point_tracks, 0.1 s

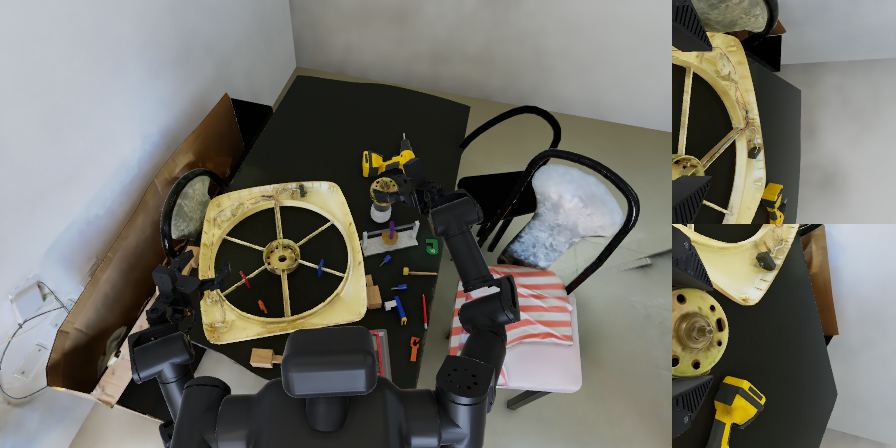R 159 -129 1307, -54 -23 81, 76 -54 36, 80. L -357 84 1123, 25 -61 75, 97 18 -17, 108. Camera 1185, -2 -57 -82
0: (407.7, 191.5, 1.210)
1: (372.4, 193.3, 1.289)
2: (393.6, 178.4, 1.325)
10: (191.1, 283.0, 1.034)
11: (233.3, 257.4, 1.112)
12: (193.2, 248.7, 1.135)

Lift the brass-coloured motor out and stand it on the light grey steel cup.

0: (408.0, 189.6, 1.208)
1: (376.9, 187.7, 1.293)
2: (389.6, 178.7, 1.314)
